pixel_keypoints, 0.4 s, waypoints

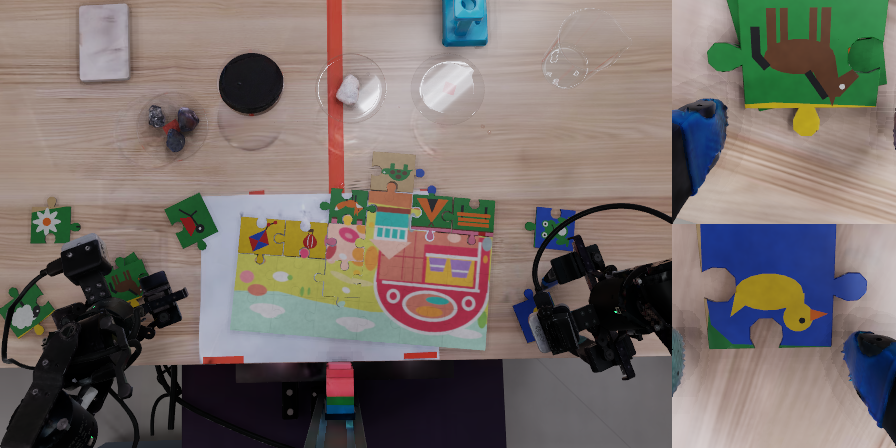R 273 110 829, -28 21 94, -33 -94 11, 63. L -252 95 829, -9 -13 99, 93 -35 4, 65. Camera 848, 0 -11 -99

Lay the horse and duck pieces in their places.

R783617503731682503705583503 L274652501331593501264630501
